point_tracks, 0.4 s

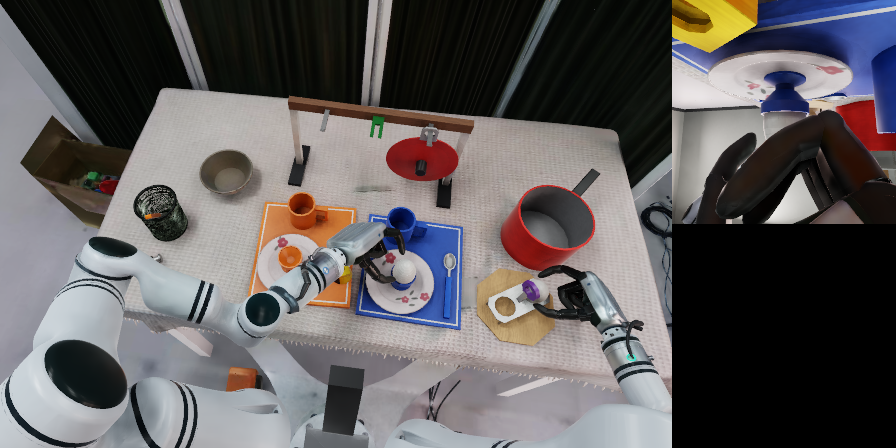R 392 130 822, -90 -19 39, 36 -83 43, 56, tips -26 92 125, -40 138 137, -37 79 86, -44 88 62, -63 86 55. L 113 78 813, 81 52 29, 37 -82 43, 53, tips 7 88 123, 25 132 144, 24 83 82, 40 84 70, 57 81 61. Camera 834, 0 -47 -88
0: (613.2, 308.9, 0.776)
1: (537.7, 310.5, 0.806)
2: (543.9, 274.6, 0.839)
3: (-0.026, 0.092, 0.125)
4: (-0.040, 0.138, 0.137)
5: (-0.037, 0.079, 0.086)
6: (-0.044, 0.088, 0.062)
7: (-0.063, 0.086, 0.055)
10: (344.8, 232.6, 0.779)
11: (401.5, 249.0, 0.829)
12: (389.4, 282.1, 0.797)
13: (0.007, 0.088, 0.123)
14: (0.025, 0.132, 0.144)
15: (0.024, 0.083, 0.082)
16: (0.040, 0.084, 0.070)
17: (0.057, 0.081, 0.061)

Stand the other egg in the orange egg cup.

0: (610.0, 309.0, 0.777)
1: (537.2, 296.5, 0.821)
2: (539.0, 287.2, 0.829)
3: (-0.025, 0.096, 0.121)
4: (-0.041, 0.131, 0.137)
10: (339.0, 229.1, 0.776)
11: (396.7, 244.3, 0.828)
12: (383.5, 280.3, 0.793)
14: (0.025, 0.131, 0.144)
